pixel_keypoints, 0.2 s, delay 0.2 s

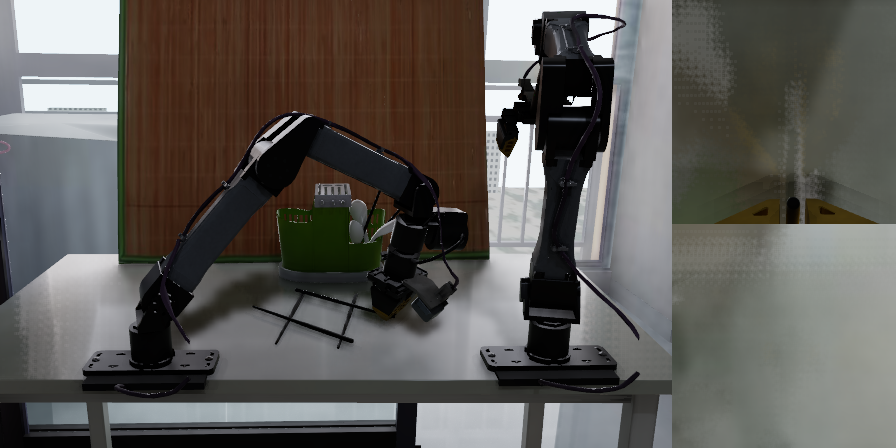R 372 -136 1234, -3 75 66, 100 1 2, 93. L 94 161 1194, -18 89 42, -63 23 -74, 5. Camera 483, 0 -97 -26

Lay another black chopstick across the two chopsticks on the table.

R713307500 L564550499545638499551634496
